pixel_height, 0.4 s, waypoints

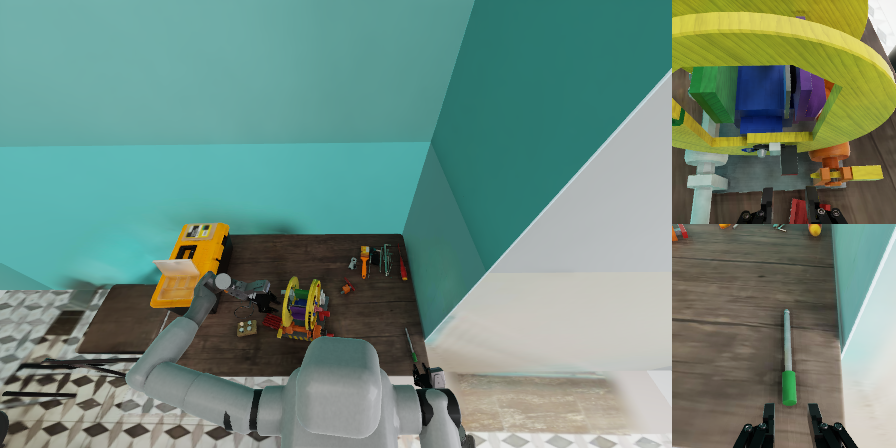R 321 1152 207, -11 53 84, 99 0 13, 27. L -266 1050 417, 70 70 -11, -15 0 -99, 26. Camera 1192, -1 77 64, 100 1 0

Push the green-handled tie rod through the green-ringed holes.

R415359014500500501499 L276307141500500500501
